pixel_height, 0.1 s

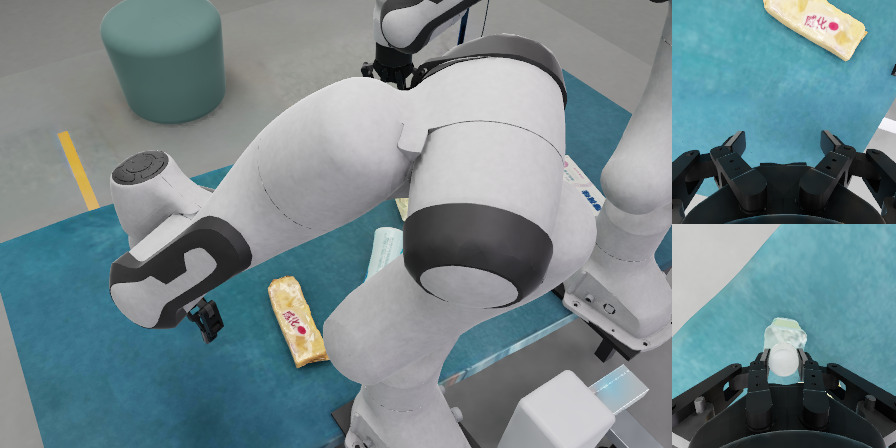R 120 779 1078, 2 100 0, 97 -2 -24, 30. L -231 805 529, 1 100 0, 77 -1 -64, 85. Camera 955, 0 74 68, 100 0 0

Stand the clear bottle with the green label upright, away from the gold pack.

R405093181499497503470 L191321150500500500501
